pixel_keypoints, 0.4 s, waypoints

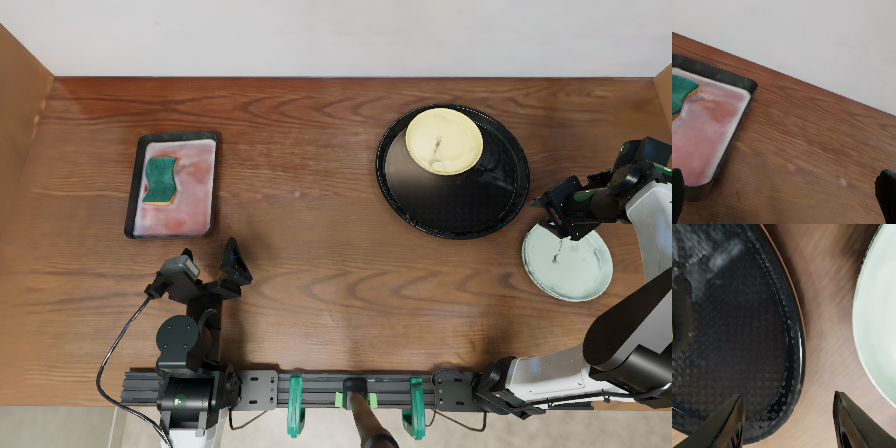R 408 -23 731, -20 5 98, 51 86 6, 43. L -227 46 653, -9 -88 47, 94 -23 -26, 92. Camera 789, 0 -34 -94

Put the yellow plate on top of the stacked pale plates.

R683396592639394579653435577 L369638500402528500349548500
